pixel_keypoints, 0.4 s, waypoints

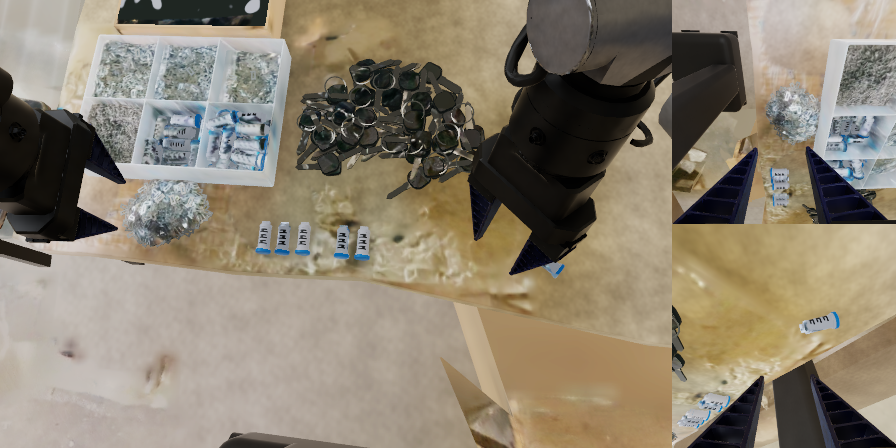R 166 26 659, -7 55 83, 62 68 -40, 49. L -236 -22 680, 24 27 93, 8 -96 25, 50. Camera 715, -14 -22 -97

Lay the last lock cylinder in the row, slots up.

R775427516684513496746577507 L201408500283419501271519499
